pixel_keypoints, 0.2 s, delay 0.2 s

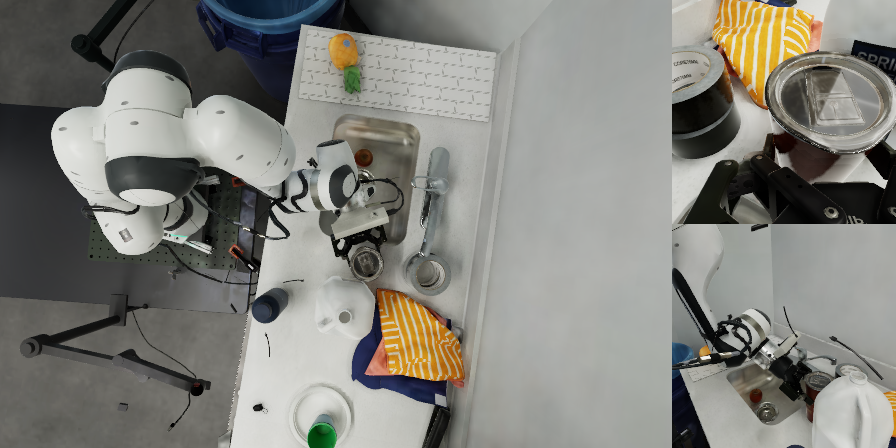R 78 100 1037, 26 84 48, -95 30 -1, 82. Camera 1131, -1 -6 -100

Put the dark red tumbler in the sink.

R519490459541543461519553461
